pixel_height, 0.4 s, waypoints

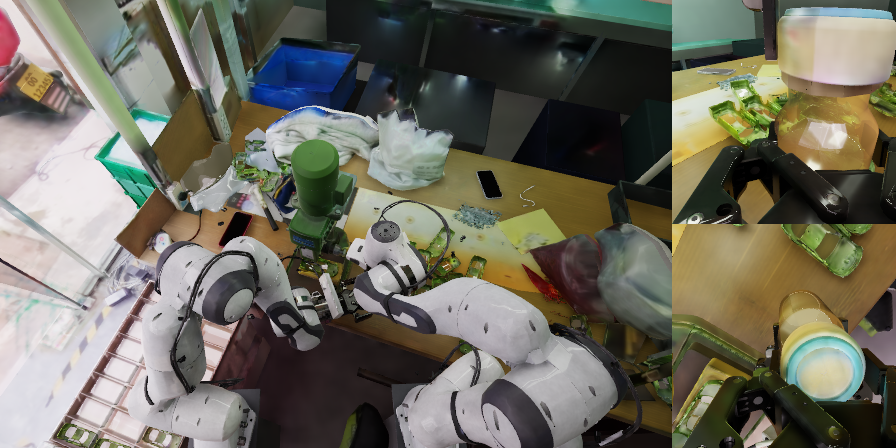R 109 1081 430, 1 100 0, 29 0 -96, 70. L 121 1150 434, 94 10 34, 34 -1 -94, 72. Camera 1263, -1 86 52, 100 1 0

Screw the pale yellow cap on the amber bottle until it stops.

R374286179500504500460 L376293113500500500460
